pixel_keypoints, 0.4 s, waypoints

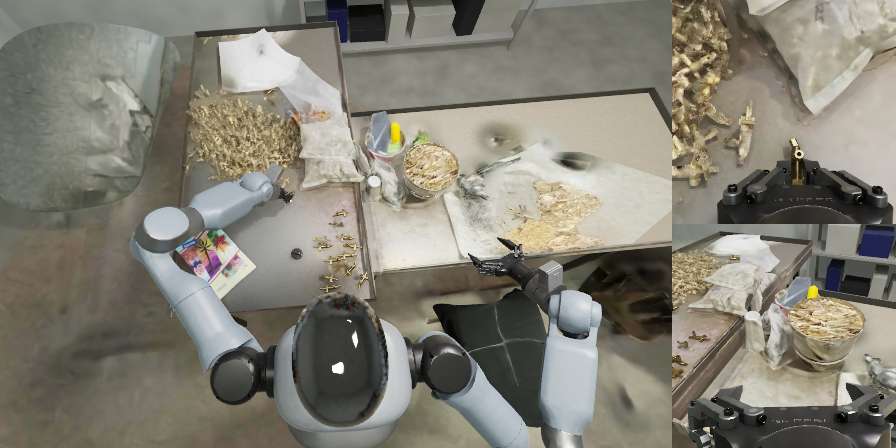R 436 65 1001, -36 -46 81, 89 -43 15, 103. L -180 -113 1332, 23 0 97, 85 48 -20, 13. Camera 1219, -1 -37 -93

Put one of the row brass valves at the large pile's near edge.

L443454507460463505451454507
